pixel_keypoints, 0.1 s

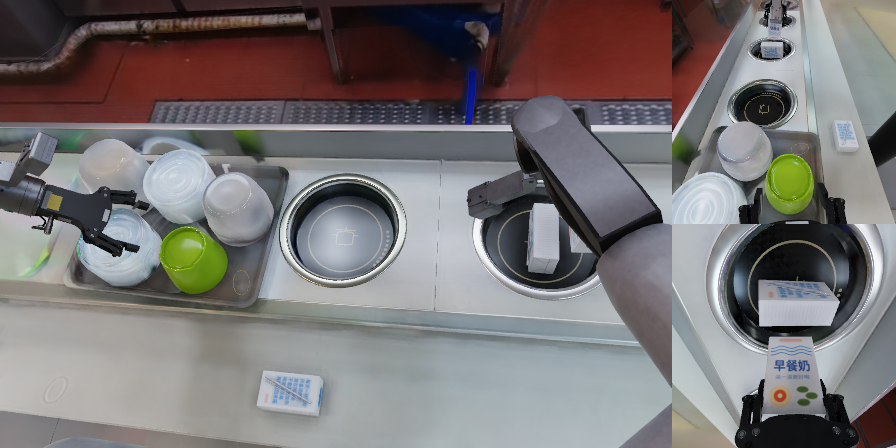R 385 -9 793, 56 32 76, 8 -94 34, 58. L -321 3 843, 83 29 47, -4 89 -46, 70. Camera 961, -16 -47 -87

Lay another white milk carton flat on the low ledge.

R740445478759520486756455478 L220468500294542499307464501
